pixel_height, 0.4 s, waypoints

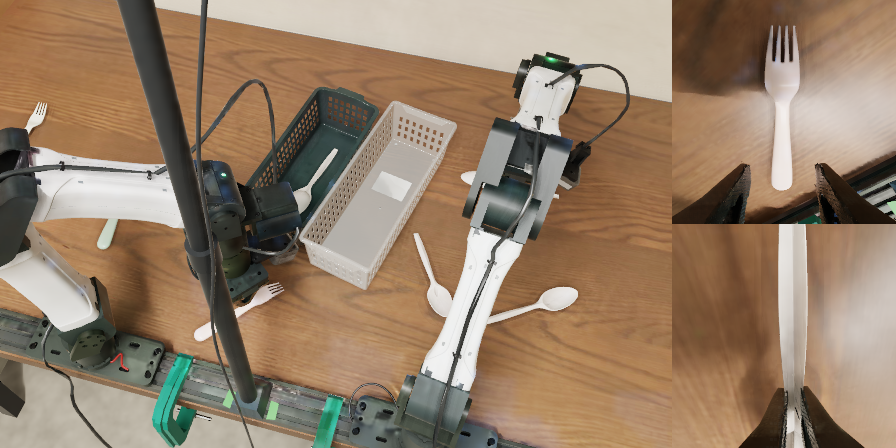R 303 929 682, -2 100 -1, -29 -2 -96, 9. L -147 903 462, -1 100 0, 59 1 -81, 39. Camera 977, 0 84 54, 100 0 0

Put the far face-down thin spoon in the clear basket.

R518146140513460489491 L237290074500500500501
